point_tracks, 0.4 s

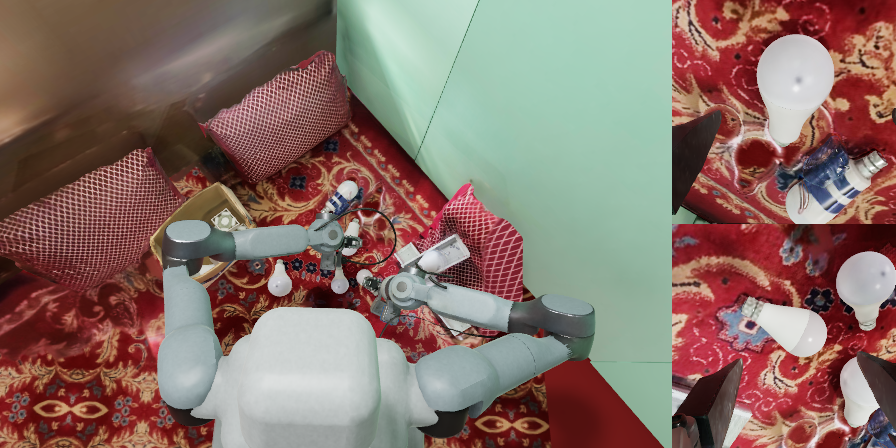R 124 198 1386, -20 9 98, -92 -37 -15, 71. L 23 64 1452, 18 11 98, -98 -5 19, 97. Camera 1524, 1 -29 -96
0: (387.1, 288.7, 1.268)
1: (388.4, 291.8, 1.392)
2: (362.2, 281.7, 1.379)
10: (336.6, 240.7, 1.335)
11: (325.7, 242.4, 1.463)
12: (360.7, 244.6, 1.441)

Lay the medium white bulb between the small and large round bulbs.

0: (389.6, 287.6, 1.267)
1: (390.5, 290.5, 1.391)
2: (364.4, 280.2, 1.377)
10: (338.1, 240.2, 1.338)
11: (327.0, 241.4, 1.466)
12: (362.2, 244.2, 1.444)
